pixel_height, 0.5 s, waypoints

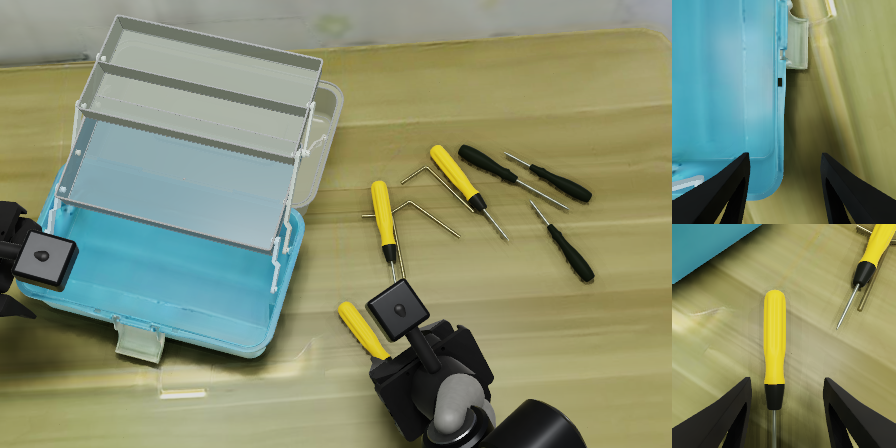R 63 832 205, -35 77 53, 82 -3 58, 44. L -294 773 253, 32 94 -9, -25 -1 -97, 45. Camera 879, 0 92 38, 100 0 0

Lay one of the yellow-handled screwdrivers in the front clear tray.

R393353048499499502501 L033290106500500500501
